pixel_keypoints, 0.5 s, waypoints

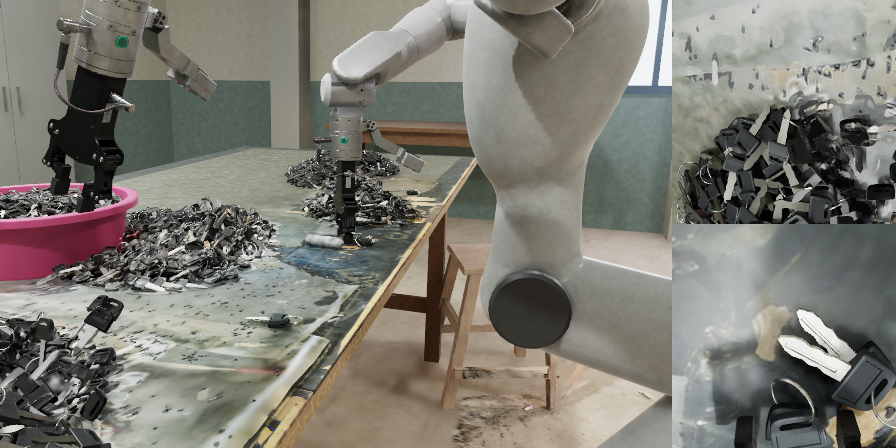R 17 15 1150, -1 97 23, 22 22 -95, 39. L -278 -37 664, -36 87 34, 79 47 -38, 36. Camera 294, 1 -97 -23

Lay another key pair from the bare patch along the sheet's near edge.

R510421502505512500513522504 L266289500258467499223430501
